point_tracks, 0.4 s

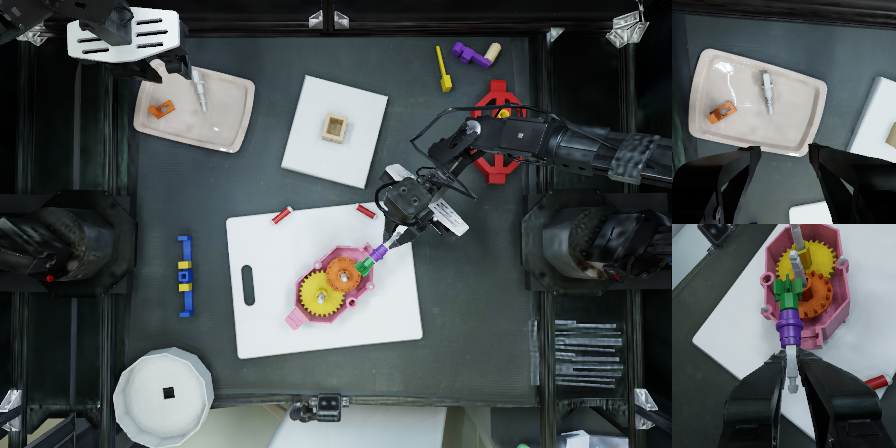R 93 30 593, -48 69 54, -66 -69 30, 7. L -257 -232 545, 12 -3 99, 99 -4 -12, 42. Camera 701, 1 -3 -100
0: (435.6, 188.8, 0.528)
1: (396.3, 247.1, 0.589)
2: (385.2, 236.0, 0.597)
10: (112.7, 36.4, 0.426)
11: (189.6, 72.9, 0.541)
12: (152.5, 76.6, 0.549)

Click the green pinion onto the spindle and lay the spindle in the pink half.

0: (426.1, 188.8, 0.546)
1: (388.1, 243.7, 0.610)
2: (380.3, 235.6, 0.616)
10: (124.3, -6.8, 0.464)
11: (191.4, 49.7, 0.579)
12: (155.0, 55.0, 0.583)
